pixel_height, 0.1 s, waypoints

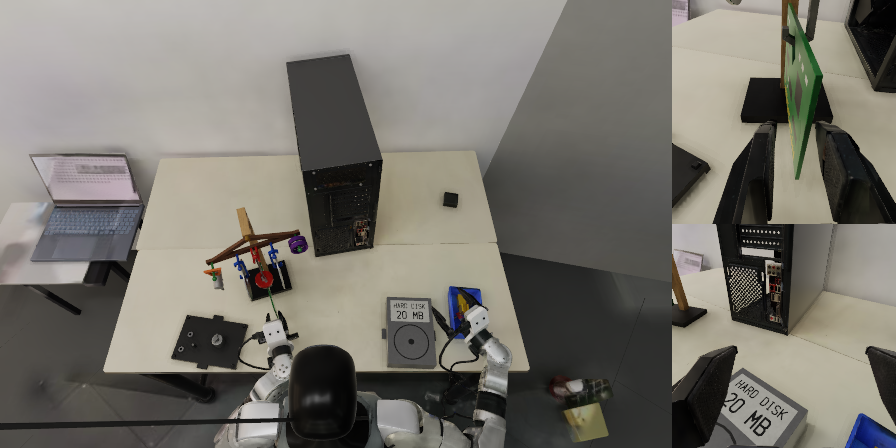R 256 962 365, -53 8 85, 85 -4 53, 81. L -195 1043 361, -29 24 93, 95 -3 30, 24. Camera 1147, -2 85 53, 100 3 0

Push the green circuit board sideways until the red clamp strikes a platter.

R448301186500500500501 L273324111501499499499
